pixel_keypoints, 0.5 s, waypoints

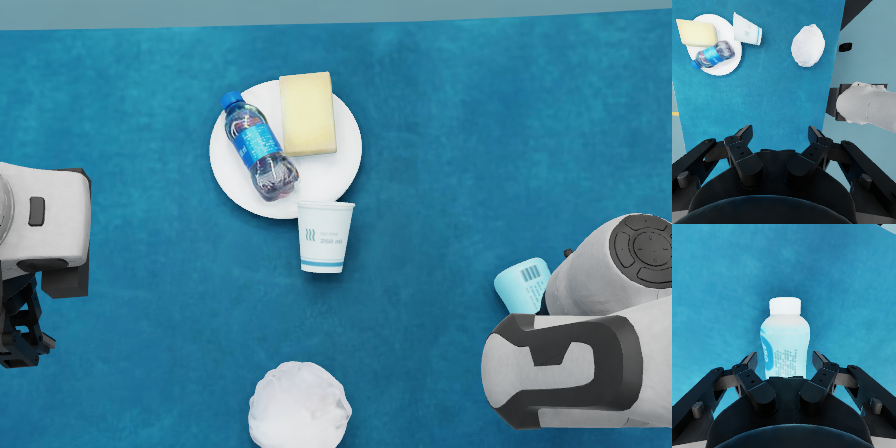R 257 129 971, -1 33 95, -93 35 -13, 85. L -258 61 710, 0 35 94, 8 93 -35, 85. Camera 995, 0 -32 -95

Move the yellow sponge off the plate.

R752571399748570417689663404
